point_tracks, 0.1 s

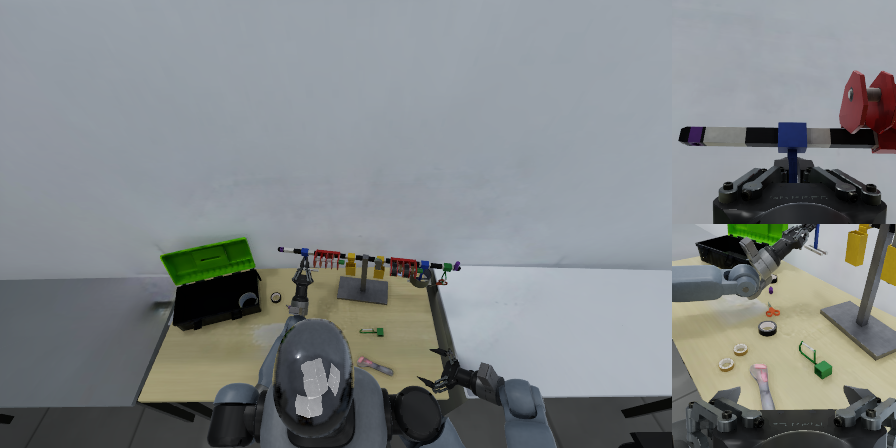R 300 478 960, -65 5 75, 57 -62 54, 103. L -133 142 1224, 10 -97 21, 99 8 -12, 10. Camera 1242, -3 -68 -74
0: (457.6, 375.4, 0.870)
1: (415.8, 379.4, 0.927)
2: (430.3, 347.6, 0.993)
10: (302.3, 284.3, 1.199)
11: (309.1, 256.8, 1.223)
12: (302.4, 256.1, 1.226)

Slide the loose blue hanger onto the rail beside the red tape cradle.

10: (303.7, 284.2, 1.199)
11: (309.6, 256.6, 1.222)
12: (305.1, 256.1, 1.225)
